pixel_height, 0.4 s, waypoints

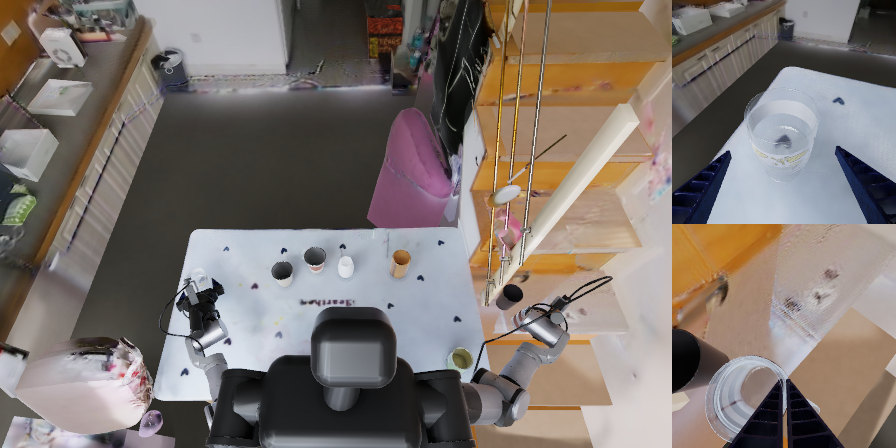R 713 1350 457, 46 77 44, 69 0 -73, 6. L -542 1326 592, -38 38 84, 91 -1 41, 103. Camera 1427, -2 84 54, 100 2 0

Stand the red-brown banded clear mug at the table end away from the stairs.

R545320099501500499494 L198287114500500500501
